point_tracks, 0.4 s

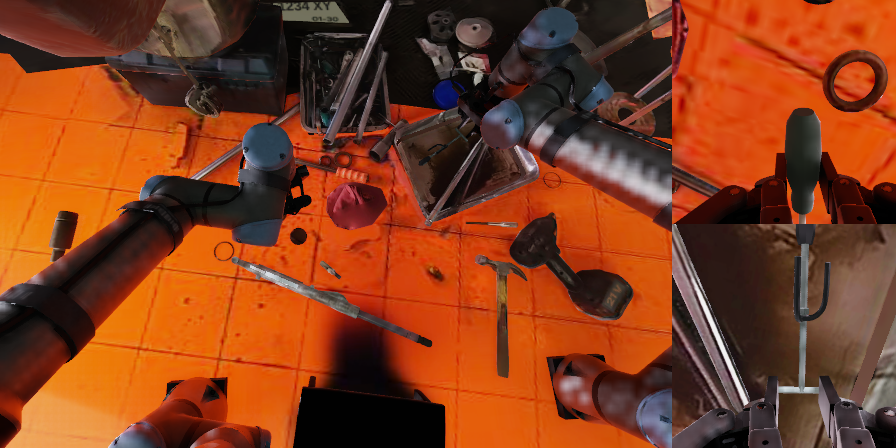R 369 -268 775, -3 24 97, -60 -78 18, 29. L -137 -100 732, -10 8 99, -92 37 -12, 23. Camera 755, 3 -23 -97
0: (490.8, 100.5, 0.658)
1: (472.5, 135.5, 0.770)
2: (460.5, 123.1, 0.779)
10: (279.9, 175.3, 0.612)
11: (277.0, 189.5, 0.729)
12: (292.3, 183.8, 0.734)

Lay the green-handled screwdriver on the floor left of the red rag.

0: (495.4, 94.4, 0.639)
1: (475.9, 131.3, 0.751)
2: (463.5, 118.5, 0.759)
10: (278.3, 171.4, 0.594)
11: (279.9, 184.7, 0.712)
12: (287.2, 182.0, 0.714)
